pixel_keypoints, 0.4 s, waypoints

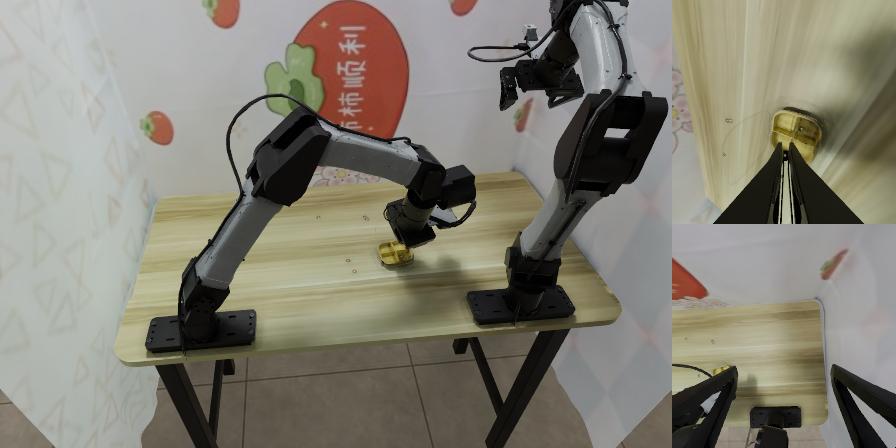R 384 -243 901, -4 37 93, 100 -6 6, 98. L 145 30 975, -6 42 90, 36 85 -38, 8. Camera 724, 0 -75 -66

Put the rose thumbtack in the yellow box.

R719257500662321500718318500 L583483521573525520568513517
